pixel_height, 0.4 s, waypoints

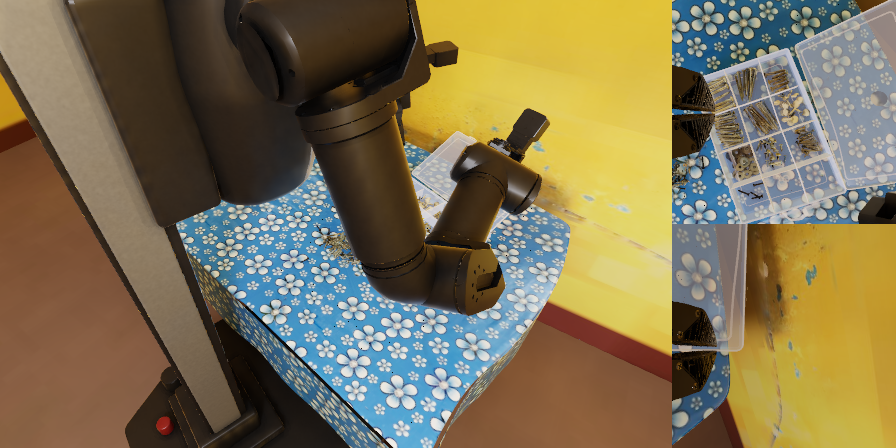R 445 592 733, 68 57 46, 56 -1 -83, 2. L 128 504 756, 17 98 3, 21 -1 -98, 0. Camera 697, 0 69 72, 100 0 0

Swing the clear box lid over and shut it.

R526184127515499479498 L395151193500500500500
